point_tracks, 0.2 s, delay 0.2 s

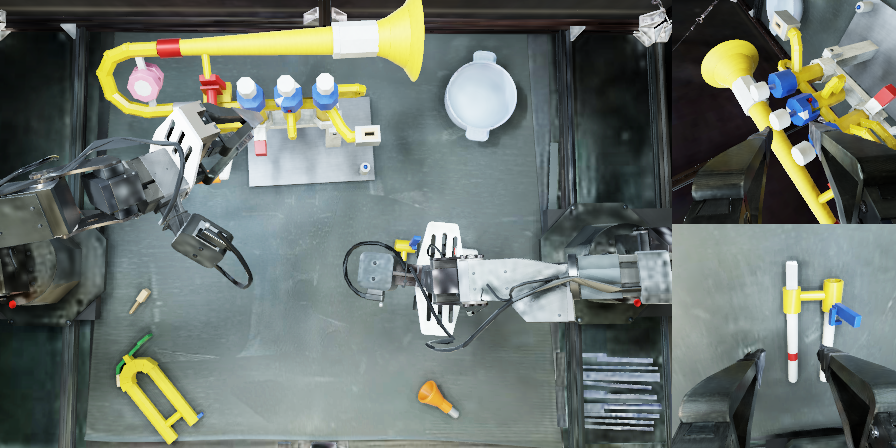R 139 83 754, -8 10 99, 10 -99 10, 40. L -100 -109 556, 68 -40 61, -49 38 79, 29. Camera 857, 2 -8 -100
0: (450.5, 279.0, 0.635)
1: (424.3, 297.2, 0.751)
2: (427.5, 258.3, 0.757)
10: (152.4, 161.9, 0.482)
11: (241.2, 139.3, 0.575)
12: (256.0, 116.6, 0.537)

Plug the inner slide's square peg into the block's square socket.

0: (447.5, 279.3, 0.656)
1: (424.5, 296.0, 0.772)
2: (427.3, 258.7, 0.778)
10: (152.5, 161.9, 0.483)
11: (241.2, 139.4, 0.576)
12: (256.1, 116.5, 0.537)
